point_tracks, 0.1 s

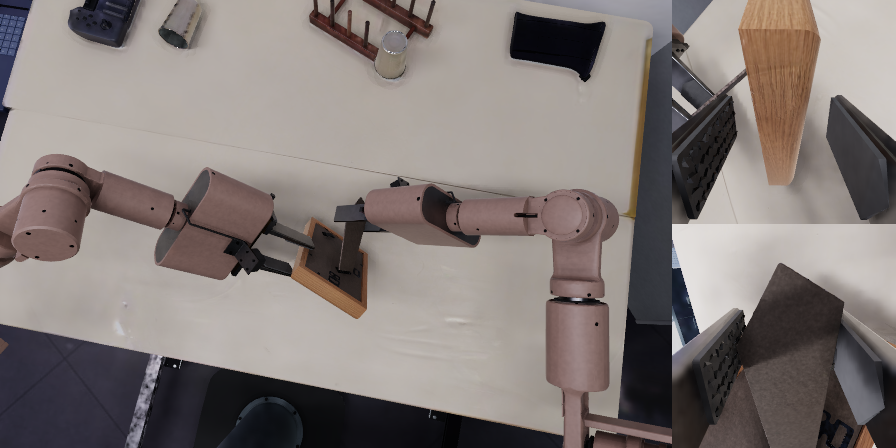R 27 -8 777, -70 0 71, 68 29 67, 44. L -63 46 737, 74 30 60, -59 72 37, 50. Camera 895, -1 -17 -99
0: (415.3, 218.0, 0.692)
1: (339.5, 212.8, 0.755)
2: (366.1, 224.8, 0.798)
10: (223.8, 231.5, 0.665)
11: (281.5, 270.9, 0.749)
12: (307.4, 238.4, 0.724)

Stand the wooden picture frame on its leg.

0: (415.3, 218.0, 0.692)
1: (349.0, 217.1, 0.770)
2: (357.3, 220.9, 0.784)
10: (227.8, 233.1, 0.668)
11: (284.9, 272.1, 0.752)
12: (310.4, 240.4, 0.727)
